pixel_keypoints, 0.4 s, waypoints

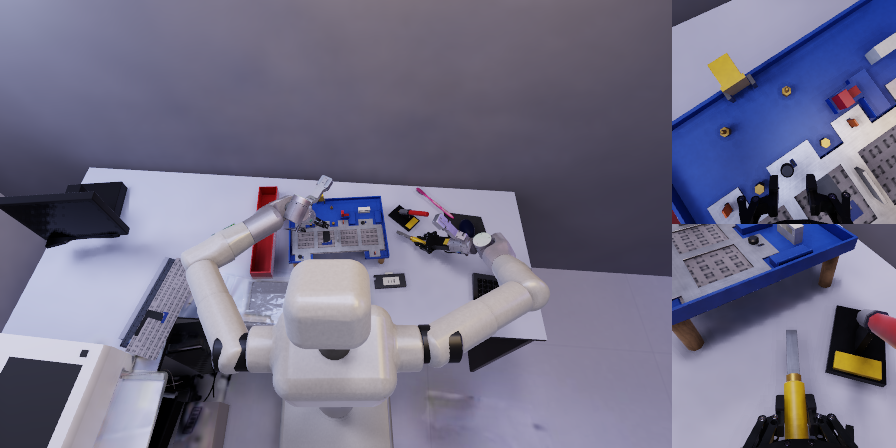R 321 66 1409, -71 -5 70, 48 -76 44, 20. L -65 -6 1372, 22 14 97, 88 41 -26, 27. Camera 1288, 0 -51 -86

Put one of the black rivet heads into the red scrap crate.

R611535516581535518584528512 L474487502490501501476491503
